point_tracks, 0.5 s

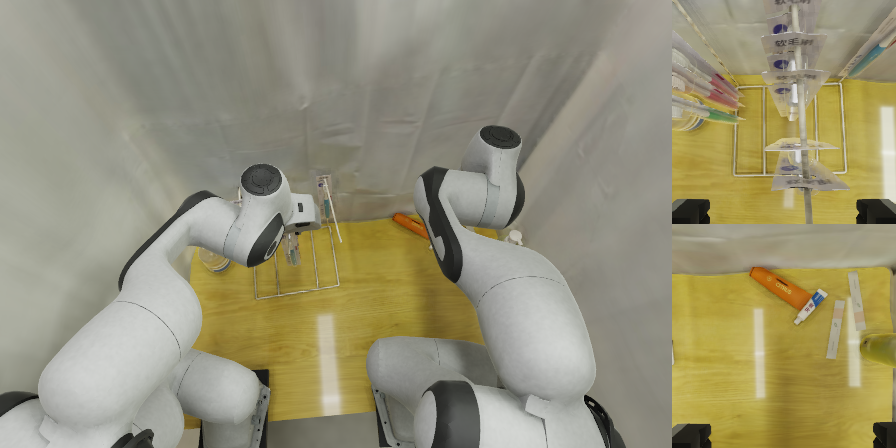R 287 -13 891, 1 49 87, 100 -7 3, 78. L -136 21 903, -3 35 94, 99 -11 8, 73. Camera 1126, -1 -48 -88
0: (471.8, 189.9, 0.787)
1: (436.1, 220.2, 0.890)
2: (476.8, 217.2, 0.893)
10: (273.5, 214.2, 0.790)
11: (299.0, 230.4, 0.906)
12: (260.2, 234.8, 0.899)

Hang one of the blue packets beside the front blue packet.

0: (471.8, 189.9, 0.787)
1: (436.1, 220.3, 0.890)
2: (476.8, 217.2, 0.893)
10: (279.0, 212.7, 0.811)
11: (303.9, 228.6, 0.926)
12: (266.3, 234.0, 0.920)
